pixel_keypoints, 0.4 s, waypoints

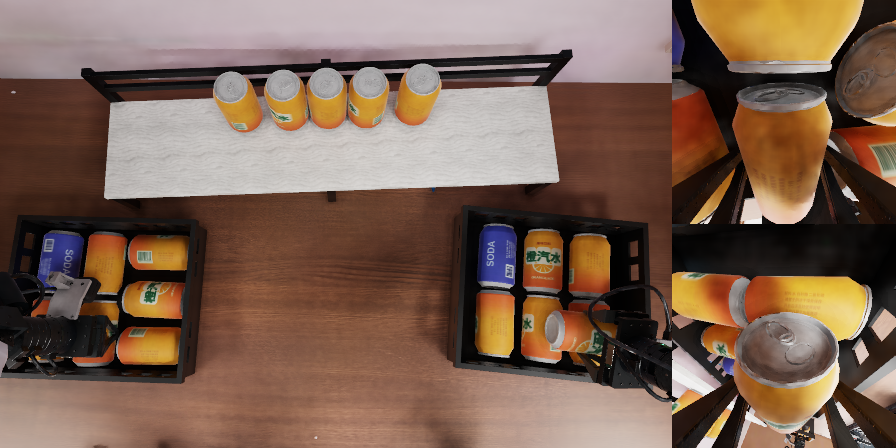R 412 179 717, -23 -10 97, -11 99 8, 65. L -432 198 792, 13 23 97, 99 -1 -13, 66. Camera 849, -1 -19 -98

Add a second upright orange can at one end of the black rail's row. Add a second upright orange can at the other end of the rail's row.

R837711444766640454761681452 L186665419254659437230658429
